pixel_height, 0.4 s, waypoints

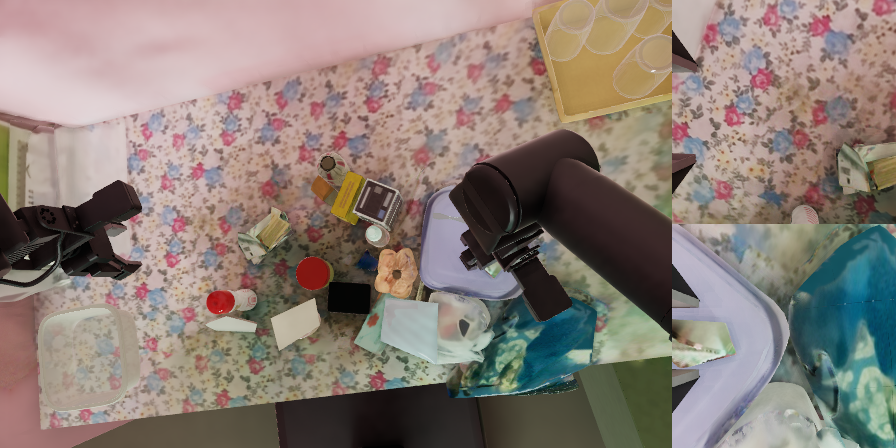R 66 824 47, -2 99 -13, -86 -9 -50, 47. L -518 714 53, 0 100 -1, 47 -1 -88, 61. Camera 870, -22 97 12, 98 22 0

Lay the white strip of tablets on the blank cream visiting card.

R487254039500500500499 L125249156500500500501
